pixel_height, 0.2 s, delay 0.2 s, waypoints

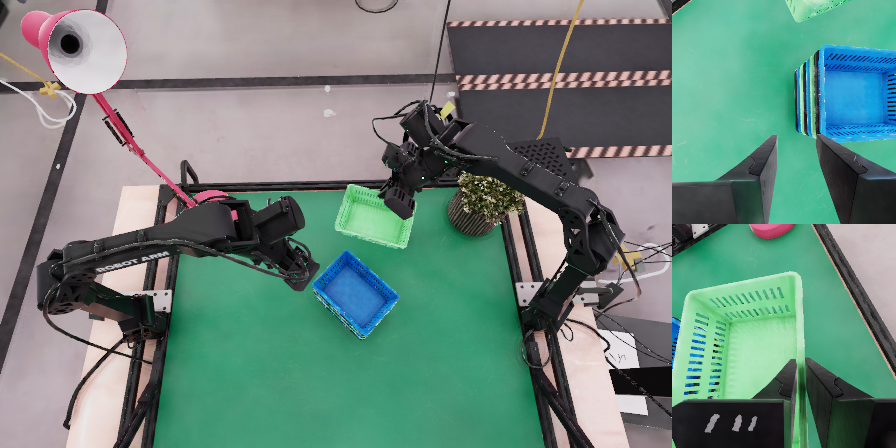R 97 761 388, -60 80 -4, 28 26 92, 5. L -89 755 241, 39 91 11, 71 -22 -67, 27. Camera 967, -1 92 38, 100 1 0

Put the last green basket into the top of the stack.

R381212218500508501495 L290256210504499500501
